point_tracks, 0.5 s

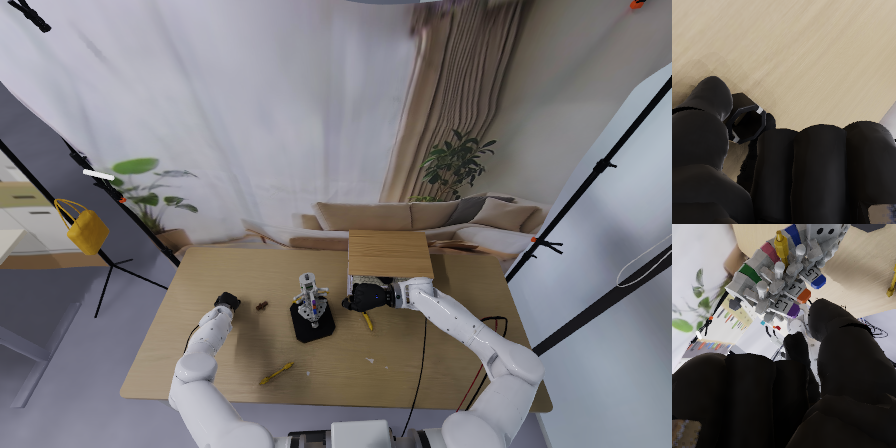R 47 269 1051, -56 56 61, 82 44 36, 16, tips 5 -132 204, 13 -150 195, -20 -127 106, -7 -125 94, 13 -116 90. L -477 379 1338, -27 65 71, -1 -74 67, 33, tips -20 132 208, -1 170 203, -19 130 105, -5 128 94, 12 123 87. Camera 1270, 1 -67 -74
0: (371.8, 286.9, 0.978)
1: (345.4, 300.4, 1.044)
2: (353.9, 304.0, 1.057)
3: (0.005, -0.132, 0.204)
4: (0.013, -0.150, 0.195)
5: (-0.020, -0.127, 0.106)
6: (-0.007, -0.125, 0.094)
7: (0.013, -0.116, 0.090)
10: (227.9, 297.4, 1.253)
11: (228.6, 305.0, 1.356)
12: (225.8, 316.2, 1.320)
13: (-0.020, 0.132, 0.208)
14: (-0.001, 0.170, 0.203)
15: (-0.019, 0.130, 0.105)
16: (-0.005, 0.128, 0.094)
17: (0.012, 0.123, 0.087)

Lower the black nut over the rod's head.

0: (371.7, 286.9, 0.978)
1: (345.1, 300.2, 1.044)
2: (354.2, 304.1, 1.058)
3: (0.006, -0.133, 0.204)
4: (0.013, -0.150, 0.194)
10: (228.8, 297.0, 1.255)
11: (229.2, 306.3, 1.352)
12: (227.2, 314.2, 1.327)
13: (-0.018, 0.133, 0.207)
14: (0.000, 0.168, 0.202)
